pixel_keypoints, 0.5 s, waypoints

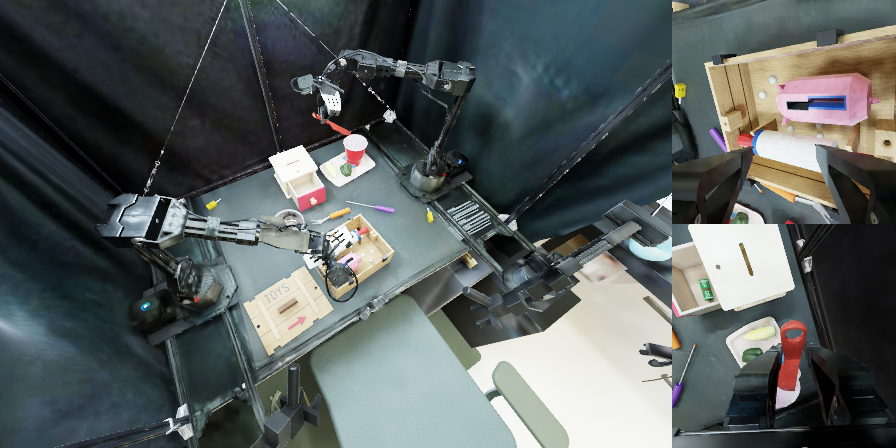R -53 -389 928, -37 44 82, -22 -90 38, 22. L 17 76 772, 44 19 88, -77 59 25, 51. Camera 837, 0 -52 -85

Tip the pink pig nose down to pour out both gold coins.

R509311465490350467488342451 L486529491495528505517543477
